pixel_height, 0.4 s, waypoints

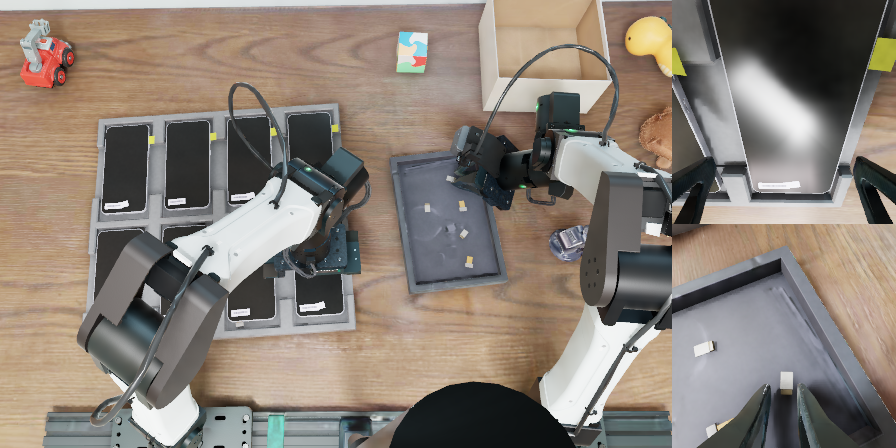R 193 862 380, -64 74 22, 34 2 94, 19. L -49 842 220, -1 99 -12, 100 2 5, 92. Camera 885, -2 94 33, 100 2 0

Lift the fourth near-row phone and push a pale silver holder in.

R460178024500500500501 L317270039500499499501
